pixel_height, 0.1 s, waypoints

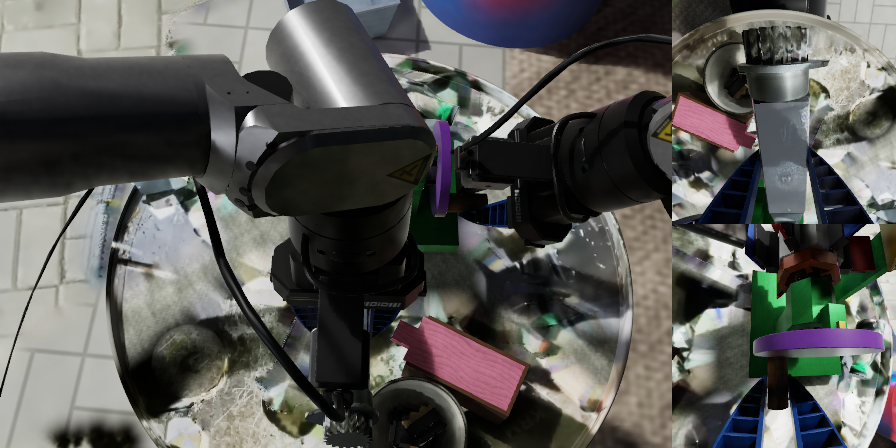R 145 718 344, -53 83 17, 1 -20 98, 20. L 9 651 190, 0 98 -21, -100 0 1, 41. Camera 797, 0 91 41, 100 0 0

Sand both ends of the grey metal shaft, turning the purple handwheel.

R472201080501502500494 L344336150501501500459
